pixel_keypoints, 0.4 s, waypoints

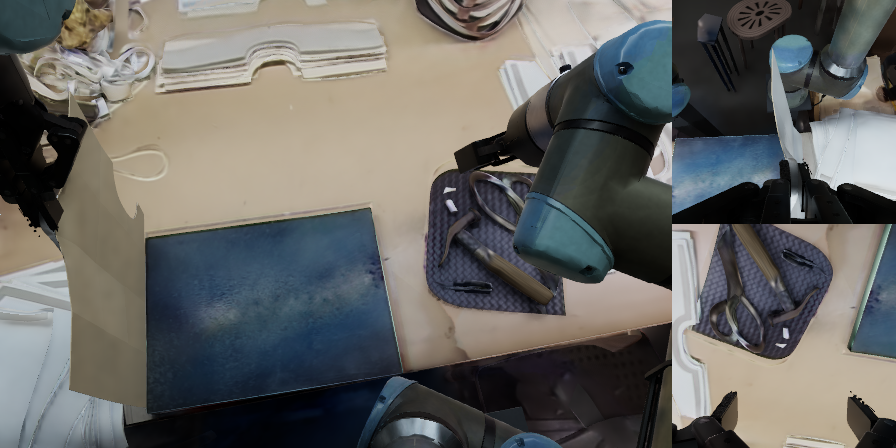R 215 -92 690, -7 6 100, -95 29 -8, 88. L -262 -13 468, 4 73 69, -100 9 -3, 9. Camera 899, 0 -35 -94

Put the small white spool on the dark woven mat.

R750338304736343339646372341 L144298500198480500221478500
